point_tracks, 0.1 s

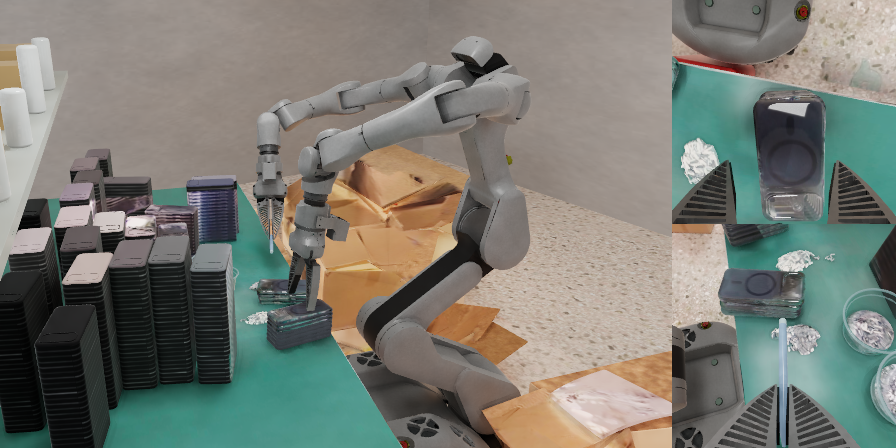R -191 32 2065, 4 98 -17, -100 3 -8, 7. L -85 178 1701, -15 95 26, 47 30 -83, 96. Camera 855, 0 -94 -34
0: (270.2, 195.2, 2.085)
1: (275.9, 234.8, 2.066)
2: (266.6, 235.1, 2.064)
10: (308.1, 250.5, 1.670)
11: (311.6, 306.5, 1.653)
12: (291.3, 288.1, 1.749)

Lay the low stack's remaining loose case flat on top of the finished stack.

0: (270.2, 195.2, 2.085)
1: (274.6, 234.9, 2.066)
2: (267.8, 235.1, 2.064)
10: (305.3, 241.0, 1.699)
11: (306.1, 296.1, 1.682)
12: (290.7, 277.3, 1.783)
